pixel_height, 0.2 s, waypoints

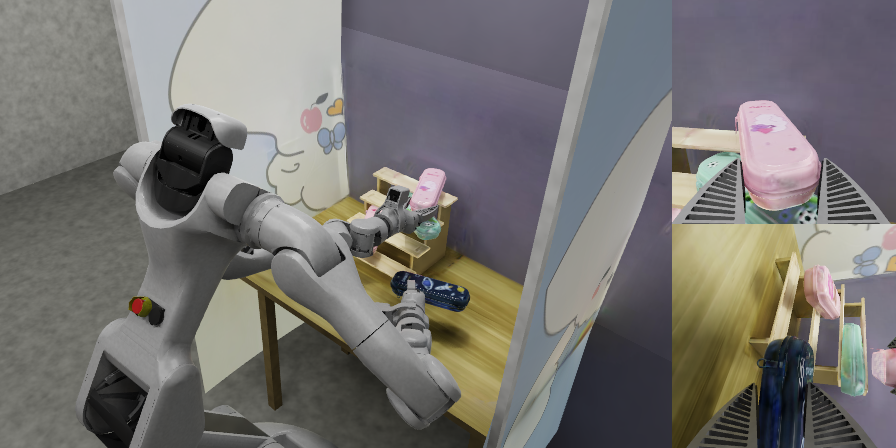R 205 1091 1262, 12 35 93, 4 -94 35, 47. L 250 942 1476, 55 23 80, 82 0 -57, 77. Base. Camera 1215, 0 56 83, 100 0 0

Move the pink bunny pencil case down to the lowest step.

R410292123500500499490 L416204286500500500490 B500500501
